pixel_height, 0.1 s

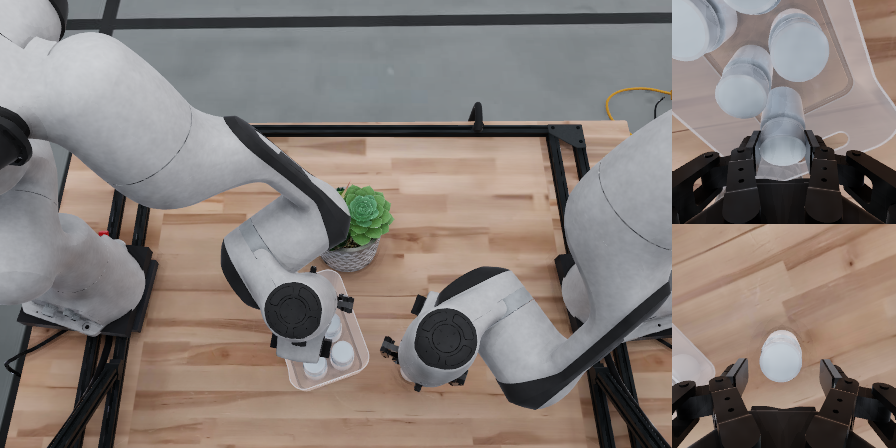R 134 964 170, 4 100 8, 92 0 -39, 60. L -38 965 293, 5 94 34, -98 -1 18, 35. Camera 1052, 0 91 41, 100 1 0

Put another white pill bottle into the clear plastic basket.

R414365067501501499460 L323296078501500498465
